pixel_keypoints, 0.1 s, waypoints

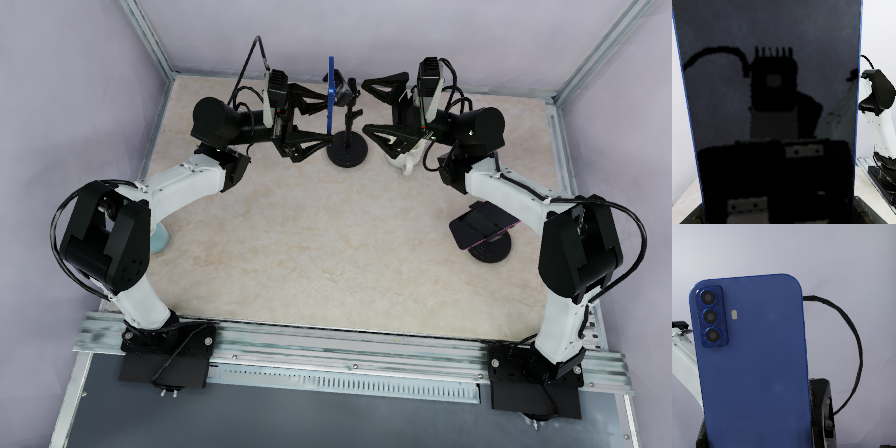R 57 -198 628, -94 -16 -31, 1 -91 42, 91. L -14 -180 644, 98 -4 -20, -4 93 -37, 72. Camera 883, 1 -37 -93

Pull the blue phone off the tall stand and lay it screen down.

R597350484536367481536284478 L429356506492361520493326498
